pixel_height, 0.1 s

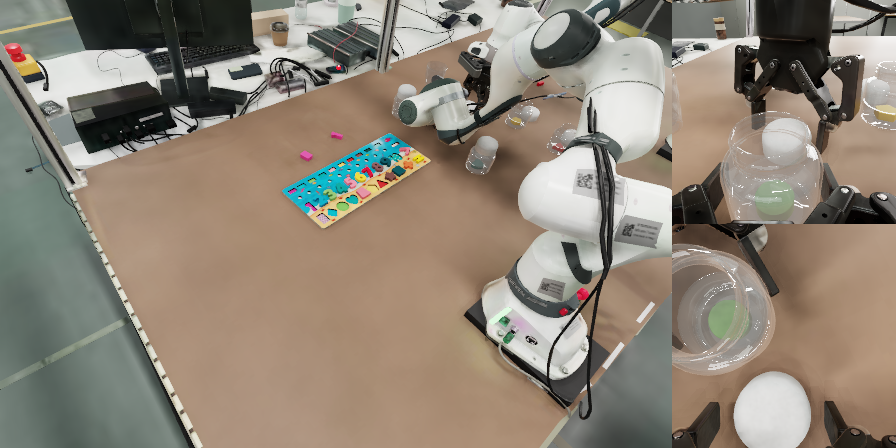R 545 757 1255, -13 99 -4, -24 0 97, 87. L 481 735 1205, 66 34 67, 71 0 -71, 77. Camera 775, 6 75 66, 100 -8 0

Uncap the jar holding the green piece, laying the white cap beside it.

R469108017500500500501 L456109038500500500460
